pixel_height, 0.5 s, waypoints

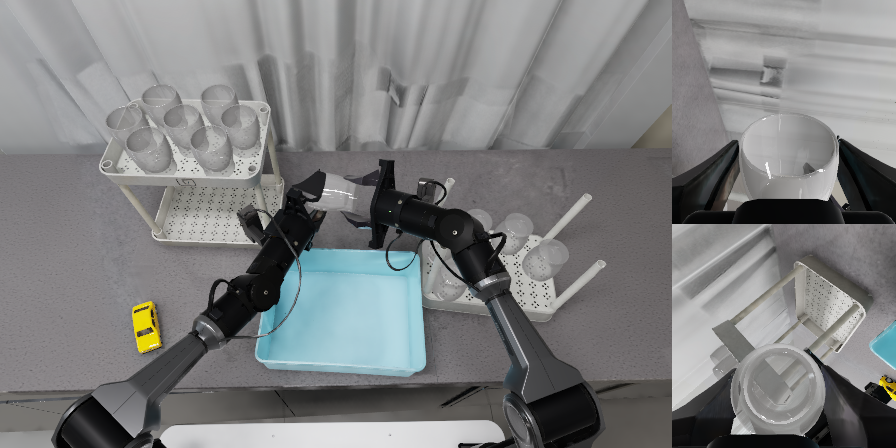R 23 599 428, -72 42 55, -10 73 -68, 60. L -26 603 440, 44 6 90, -7 -99 10, 70. Camera 852, 0 85 52, 100 0 0

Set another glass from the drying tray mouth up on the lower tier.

R354200248498498498521 L311184272508497498490
